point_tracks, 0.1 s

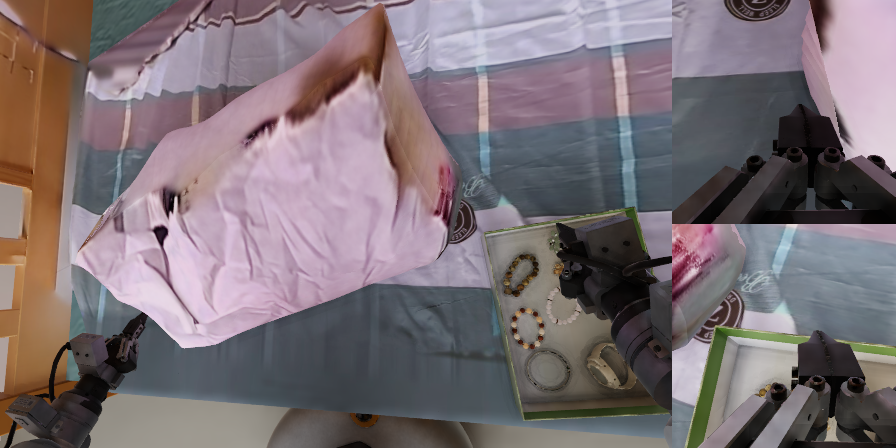R 303 5 522, 2 -51 86, 93 -31 -20, 0. L -376 176 762, 23 -65 72, 96 2 -29, 0. Camera 703, -28 -12 -95
0: (612.9, 285.2, 0.419)
1: (552.2, 230.2, 0.524)
2: (567.7, 225.7, 0.520)
10: (105.4, 369.6, 0.675)
11: (149.6, 313.8, 0.759)
12: (141.4, 312.9, 0.764)

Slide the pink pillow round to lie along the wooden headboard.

0: (597.3, 230.0, 0.435)
1: (530.5, 190.5, 0.541)
2: (544.0, 183.3, 0.537)
10: (105.4, 369.7, 0.675)
11: (149.7, 313.8, 0.759)
12: (141.4, 312.9, 0.764)
